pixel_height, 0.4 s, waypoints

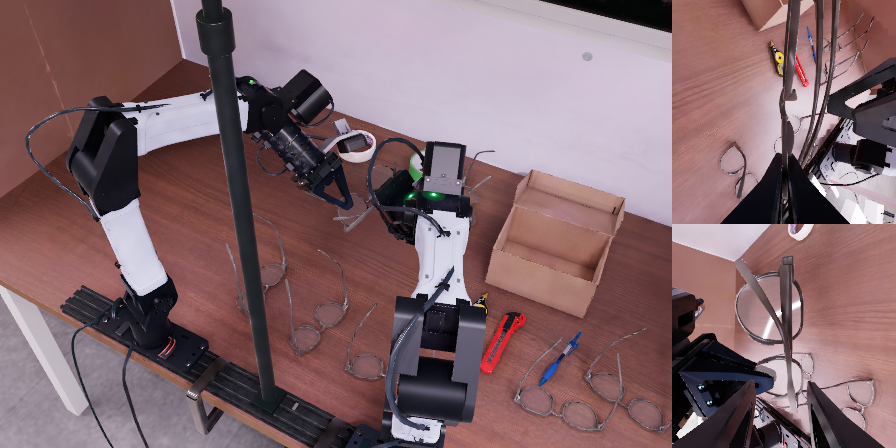R 71 766 791, -43 56 70, 55 78 -29, 37. L 15 789 815, 66 69 -29, 33 -62 -71, 4. Camera 1021, 0 72 70, 100 0 0

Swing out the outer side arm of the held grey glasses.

R378209244499501498499 L343201231495492504496
